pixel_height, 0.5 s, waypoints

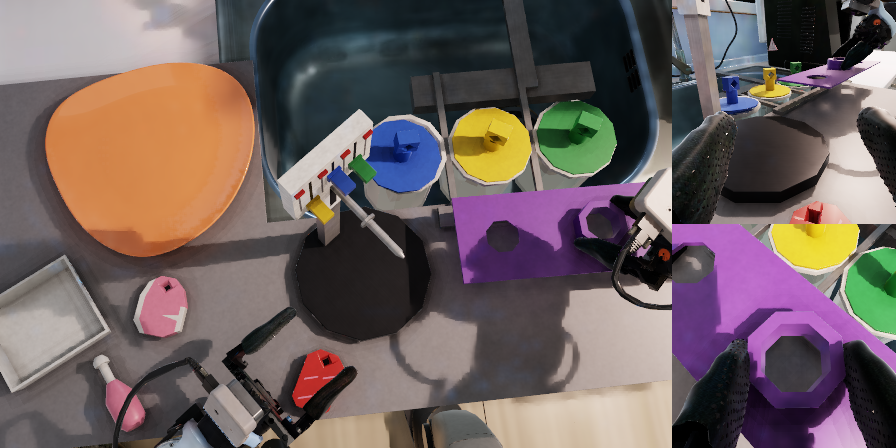R 279 718 190, -56 70 44, 64 4 76, 48. L -22 706 66, 74 -11 67, 67 0 -74, 72. Camera 803, 0 97 26, 100 0 0

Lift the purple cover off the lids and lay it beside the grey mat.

R619257048503501500487 L313348096
